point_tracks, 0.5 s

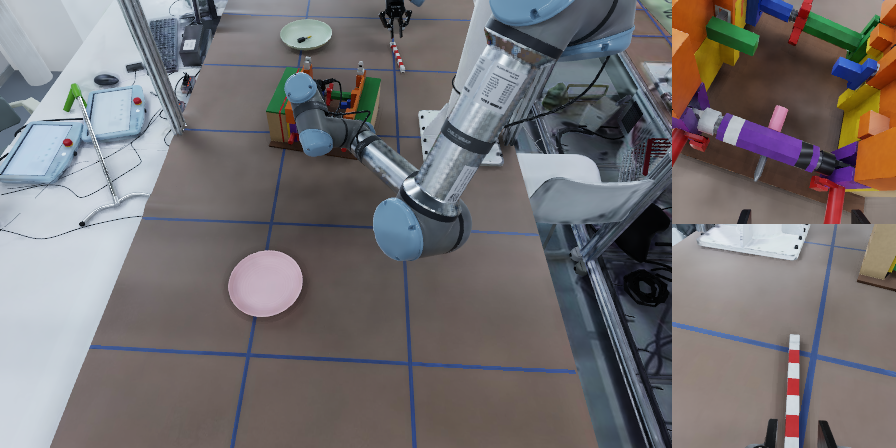R 252 -786 1722, 9 98 18, -99 11 -11, 34. L -29 -281 1307, 19 16 97, 96 -22 -15, 76. Camera 1026, 0 -58 -82
0: (394.8, 3.7, 1.700)
1: (402.9, 34.4, 1.725)
2: (390.3, 35.2, 1.719)
10: (318.0, 119.4, 1.191)
11: (341.4, 131.0, 1.300)
12: (312.3, 138.7, 1.314)

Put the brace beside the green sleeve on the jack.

0: (394.1, 5.8, 1.708)
1: (402.7, 36.0, 1.731)
2: (390.0, 37.1, 1.727)
10: (318.0, 119.3, 1.191)
11: (341.4, 130.9, 1.300)
12: (312.2, 138.7, 1.314)
